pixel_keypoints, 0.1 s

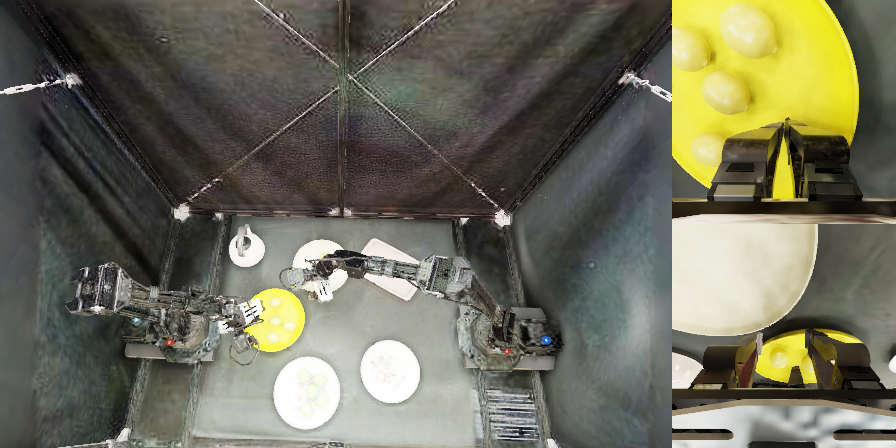R -92 213 1227, -47 54 70, 34 84 -43, 45. L -252 309 1229, 35 37 86, -85 51 13, 0. Camera 1252, 0 -45 -89

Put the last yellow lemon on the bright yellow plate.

R494552512473567509483596506 L399634504417646504422641505
